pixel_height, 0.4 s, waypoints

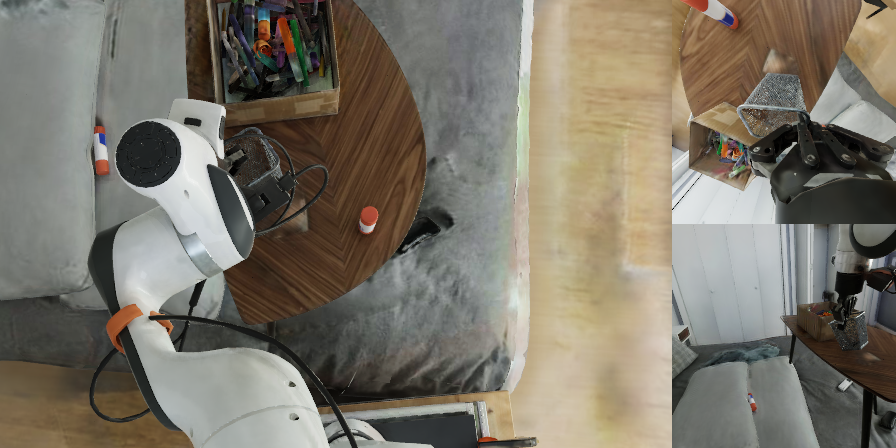R -167 1011 247, 5 99 15, -80 13 -58, 5. Camera 1131, 1 98 18, 100 -1 0

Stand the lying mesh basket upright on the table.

R230189114535508525495
